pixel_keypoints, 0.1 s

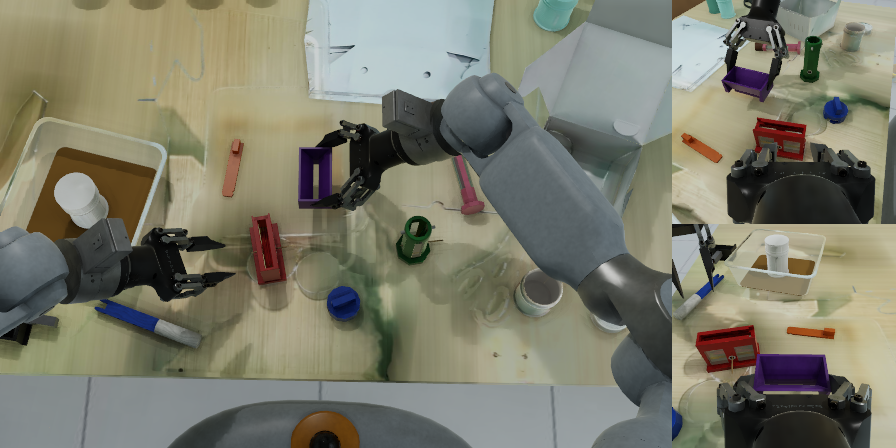R -29 -67 1270, -70 23 67, 0 -94 33, 84. L -151 49 1187, 66 -1 75, 36 88 -30, 41. Camera 1251, 0 -32 -95

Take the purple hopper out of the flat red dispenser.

R553373508490435514493375503 L339576502417594502404542500
